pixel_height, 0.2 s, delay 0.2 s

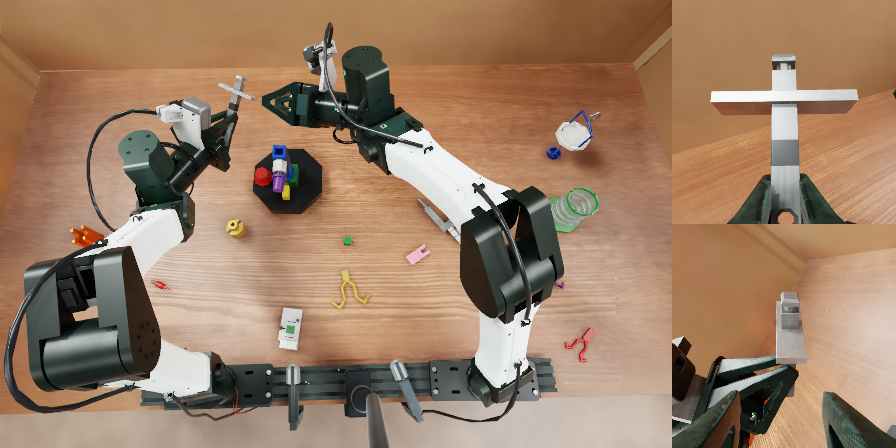R -109 541 409, -93 22 30, 35 79 50, 41. L -202 584 406, 49 14 86, 87 -6 -49, 13. Camera 785, -1 95 32, 100 1 0

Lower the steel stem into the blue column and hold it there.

R275102244500500500501 L231118207501502500487
